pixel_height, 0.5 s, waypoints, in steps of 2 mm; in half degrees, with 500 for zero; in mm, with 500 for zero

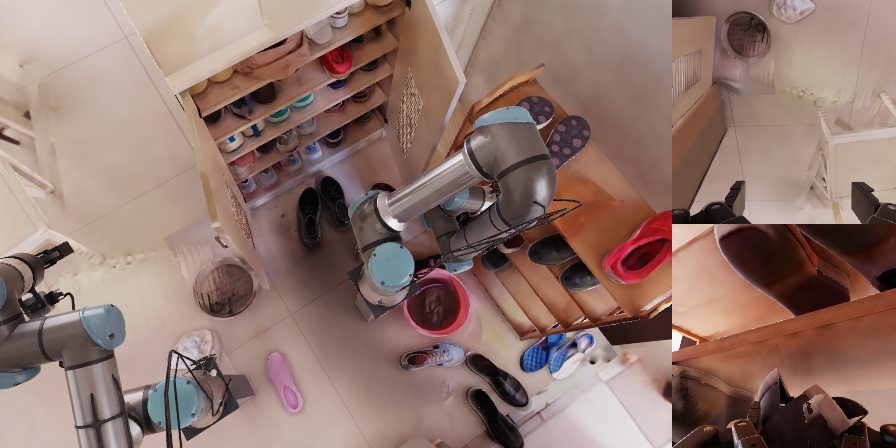R 579 1345 481, 89 45 7, -8 0 100, 56. L -620 993 233, -24 88 40, -86 0 -51, 87. Camera 1979, 0 95 30, 100 0 0

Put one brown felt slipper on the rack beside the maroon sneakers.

R530206317500500500531 L044260493500500500501
